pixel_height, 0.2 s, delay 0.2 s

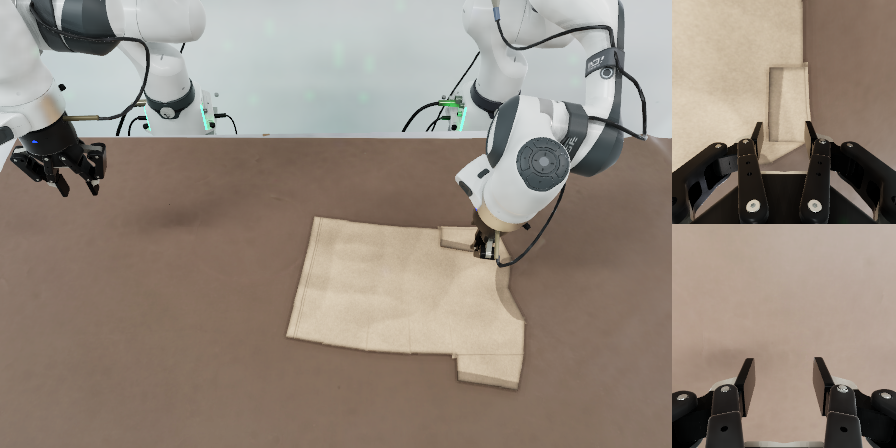R -419 674 572, 1 100 0, -100 1 -6, 46. L 291 813 586, 3 94 34, 12 -34 93, 47. Camera 877, 2 80 60, 100 -2 0

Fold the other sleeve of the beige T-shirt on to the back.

R080188204500500500499 L483233090496500500499
